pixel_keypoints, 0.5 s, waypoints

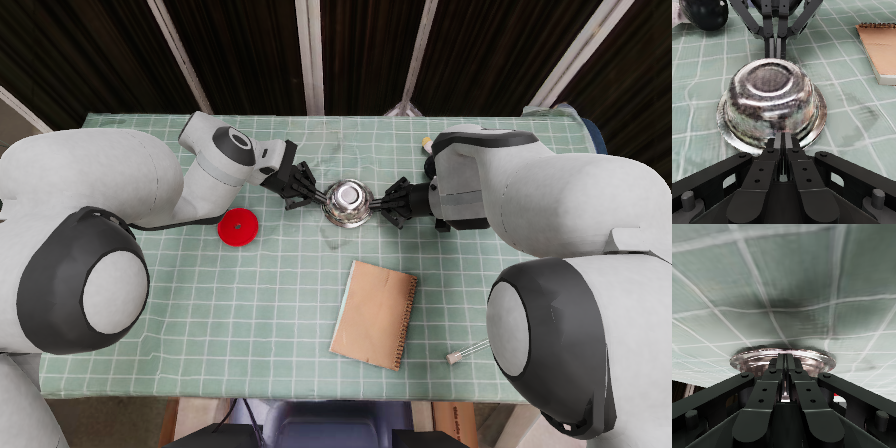R 98 -44 875, -75 6 65, -22 92 -34, 2. L -41 -63 879, 74 38 55, -20 91 -36, 1. Camera 826, 0 -37 -93

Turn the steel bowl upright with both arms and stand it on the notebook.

R583439391533450398532458399 L450400399494445402495438400
